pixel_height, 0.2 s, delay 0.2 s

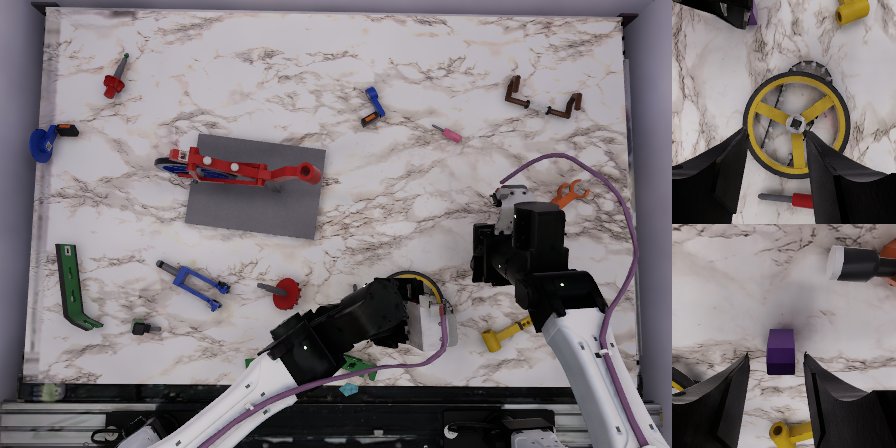R 279 810 3, -3 95 32, 100 1 8, 45. L 128 740 -66, 81 58 9, 8 4 -100, 43. Camera 853, 1 100 8, 100 -1 0

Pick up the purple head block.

R487260035500499502499 L410303113500500500499
